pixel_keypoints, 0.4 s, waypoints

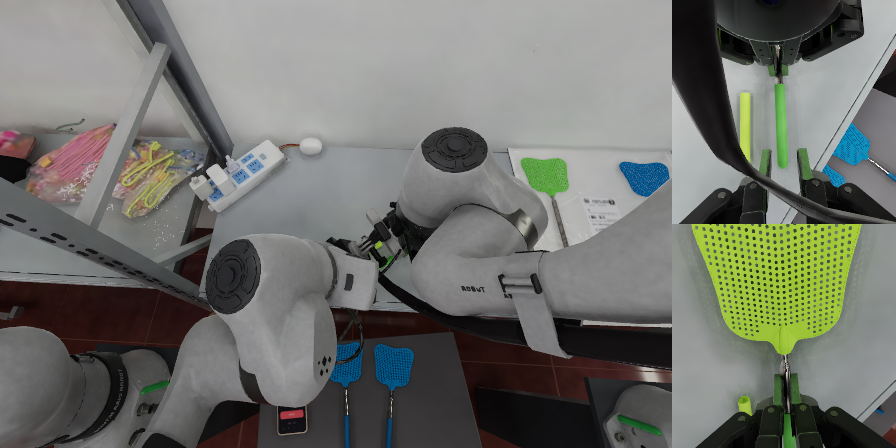R 147 53 654, 5 40 92, 53 76 -36, 9. L 53 92 591, 44 12 89, 53 76 -37, 27. Camera 654, -3 -42 -91

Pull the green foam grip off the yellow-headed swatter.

R582504493568532491574544495 L502567499536581500524554497
